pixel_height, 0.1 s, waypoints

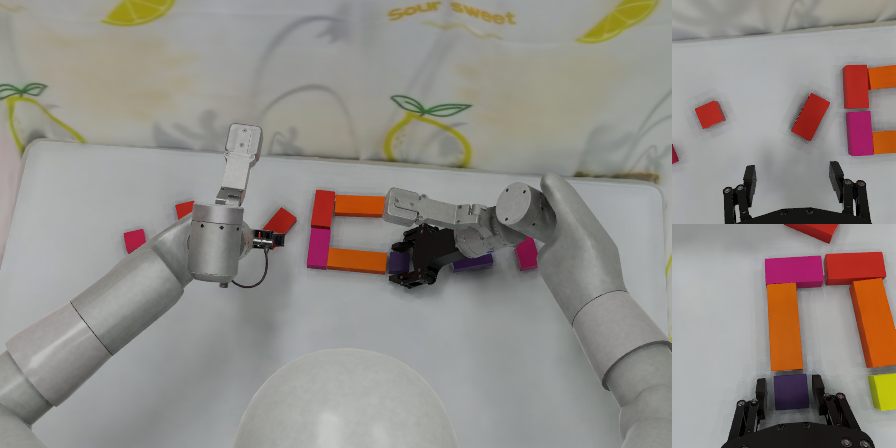R 97 1363 548, -62 78 5, 9 0 100, 43. L -126 1280 554, 4 90 42, 99 0 -11, 69. Camera 1382, 0 91 41, 100 0 0

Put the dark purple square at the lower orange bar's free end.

R403259029500500501504 L246236101500500500501
